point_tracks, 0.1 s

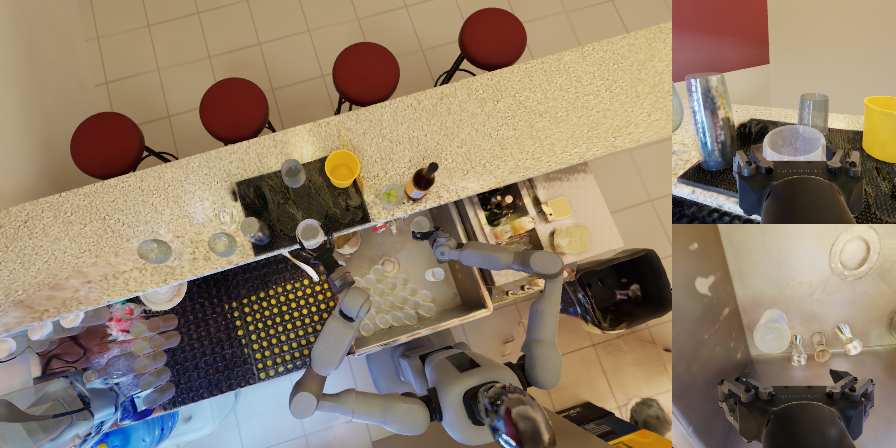R 415 25 1718, -9 -25 96, -98 20 -4, 102. L -96 19 1236, -52 -75 40, 84 -53 10, 80. Camera 1949, 0 -18 -98
0: (431.6, 236.3, 1.603)
1: (435.2, 226.6, 1.721)
2: (410.5, 231.8, 1.716)
10: (325.7, 257.2, 1.188)
11: (320.3, 221.9, 1.241)
12: (295.5, 237.3, 1.231)

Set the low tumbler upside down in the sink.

10: (334.2, 263.4, 1.184)
11: (323.6, 230.8, 1.235)
12: (308.9, 239.9, 1.229)
